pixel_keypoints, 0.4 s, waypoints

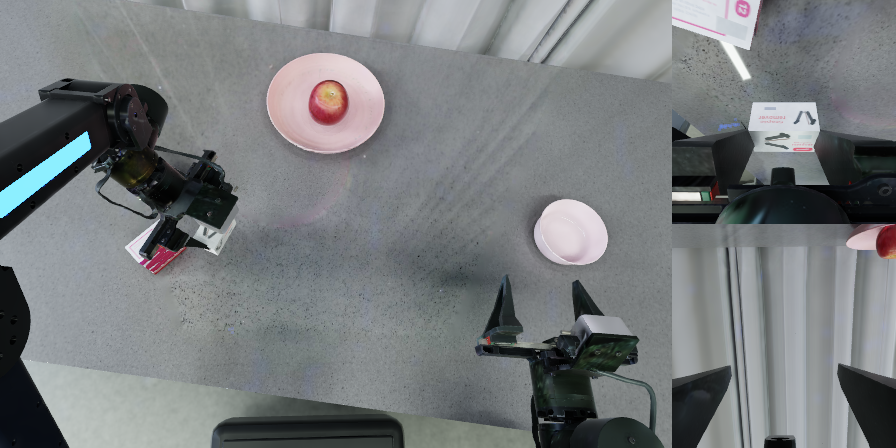R 247 77 503, 6 -88 46, -99 -10 -6, 85. L -182 8 626, 39 51 77, 41 -84 34, 54. Camera 715, 6 -33 -94

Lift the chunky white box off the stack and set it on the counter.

R723755500 L438459594483475587477534593
